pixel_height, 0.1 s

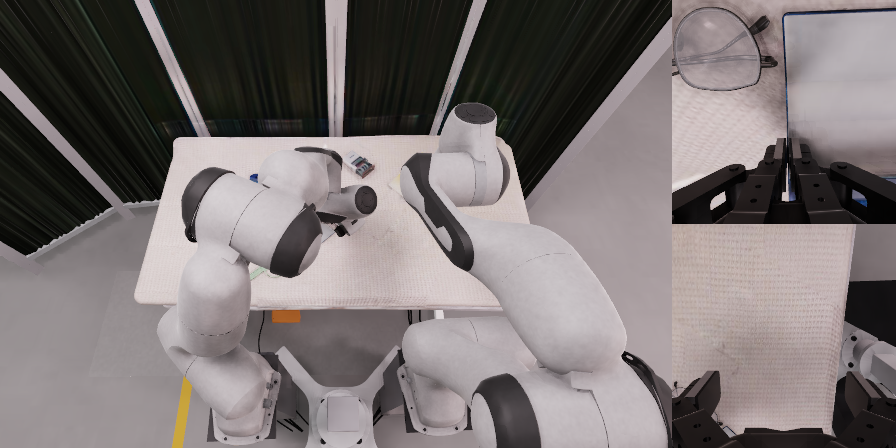R 240 826 477, 0 100 -4, 4 -4 -100, 85. L -54 1063 633, -39 82 42, -73 0 -68, 3. Camera 1122, 0 88 48, 100 0 0

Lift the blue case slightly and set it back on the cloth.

L319210059499500499497
